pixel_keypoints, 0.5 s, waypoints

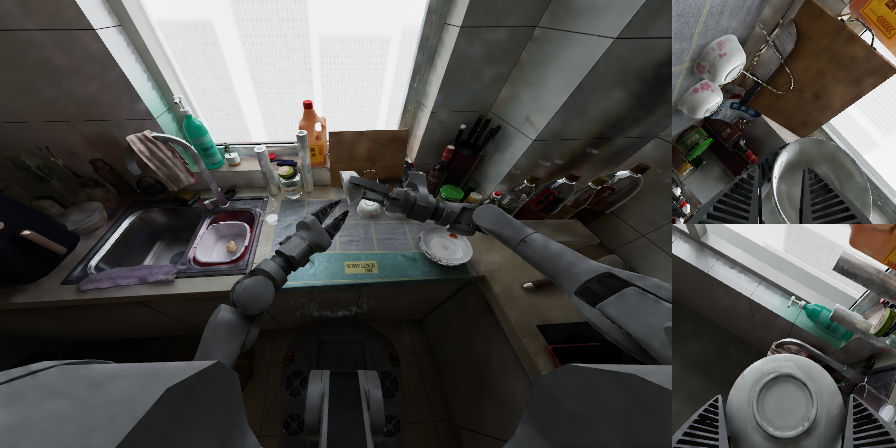R 53 -115 599, -95 -30 11, 7 16 98, 97. L 14 -48 598, 56 -57 60, -56 -80 -24, 33. Base. Head 0 50. Camera 650, 0 -64 -77

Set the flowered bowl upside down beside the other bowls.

R557432456515415511518429446 L469494451493448452502476464 E500498
